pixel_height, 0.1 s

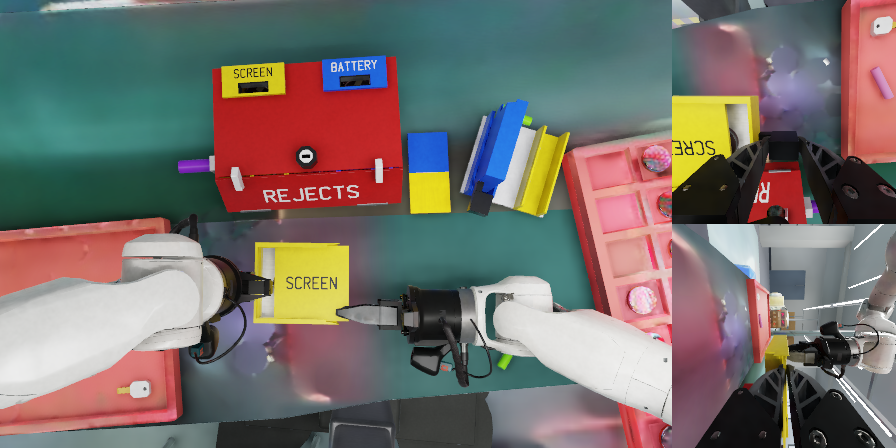R -26 739 -51, -100 0 1, 0 -100 0, 3. L -186 737 -15, 0 100 0, -100 0 1, 32. Camera 868, -5 99 9, 100 5 0

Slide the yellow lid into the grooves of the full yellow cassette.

R344309131500500499515 L233283130500500500485
